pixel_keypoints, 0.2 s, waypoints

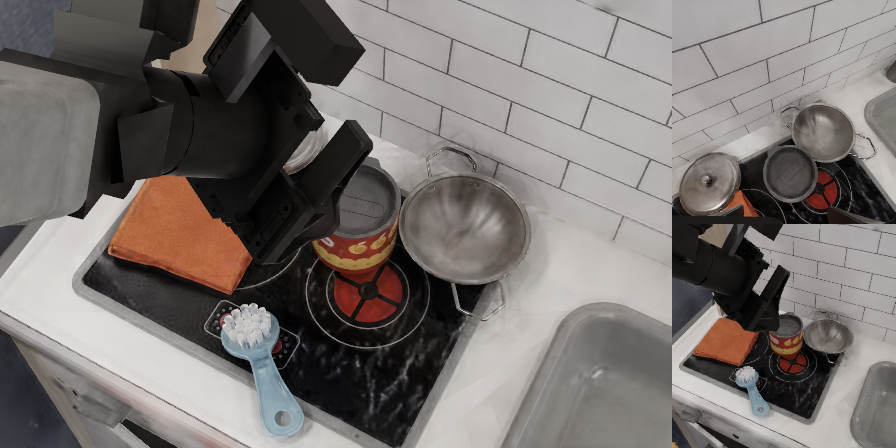R -29 -25 681, 63 -1 78, 53 73 -42, 74. Camera 676, 0 -51 -86

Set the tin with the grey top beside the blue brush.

R323471526425409523494559521
